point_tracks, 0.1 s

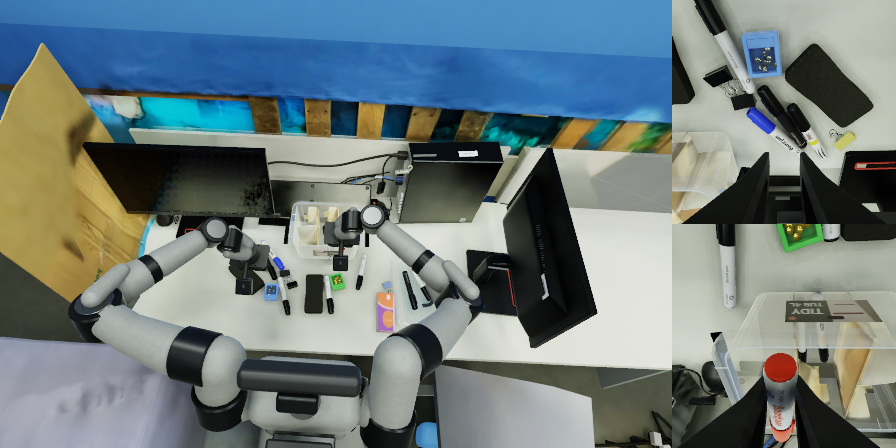R 21 53 1181, 3 31 95, -100 -4 5, 17. L -236 121 1131, 0 40 92, -100 -6 3, 19. Camera 1202, 2 -53 -85
0: (342.0, 229.9, 1.067)
1: (348.8, 241.6, 1.180)
2: (336.7, 241.0, 1.182)
10: (247.1, 251.3, 1.022)
11: (249.1, 264.7, 1.132)
12: (262.2, 265.6, 1.131)

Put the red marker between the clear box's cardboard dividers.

0: (330.4, 218.8, 1.086)
1: (335.9, 231.6, 1.200)
2: (325.2, 231.5, 1.200)
